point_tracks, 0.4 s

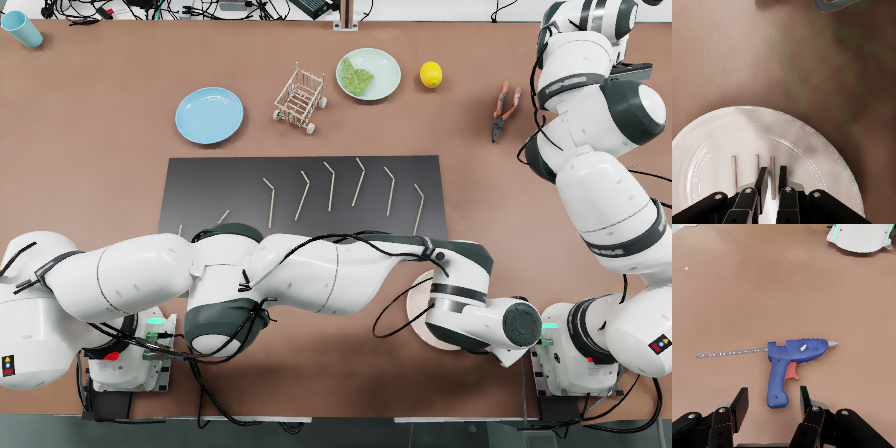R 697 -254 1086, 14 88 45, -98 19 -7, 54. L 300 232 977, 2 21 98, -13 97 -21, 15. Camera 1017, 0 -36 -93
0: (600.2, 84.3, 1.032)
1: (606.1, 127.9, 1.089)
2: (580.5, 132.8, 1.083)
10: (474.7, 320.5, 0.860)
11: (458.8, 326.6, 0.973)
12: (459.7, 311.9, 0.981)

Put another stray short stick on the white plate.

0: (600.1, 84.4, 1.032)
1: (605.9, 128.0, 1.089)
2: (580.6, 132.8, 1.084)
10: (475.6, 313.6, 0.815)
11: (458.6, 321.0, 0.929)
12: (459.4, 305.4, 0.936)
